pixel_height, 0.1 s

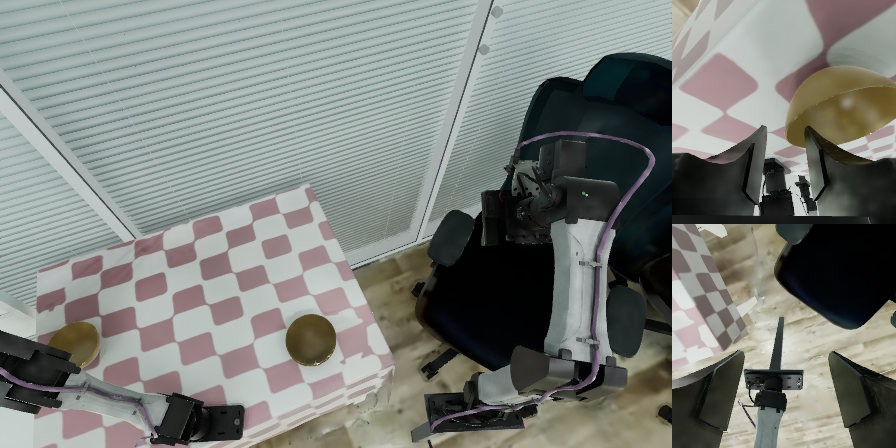R 341 656 392, -2 89 45, 100 1 3, 87. L -650 894 189, 13 98 13, 22 -16 96, 39. Camera 953, -1 84 55, 100 1 0

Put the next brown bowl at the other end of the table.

R507238296 L035366121501502501501
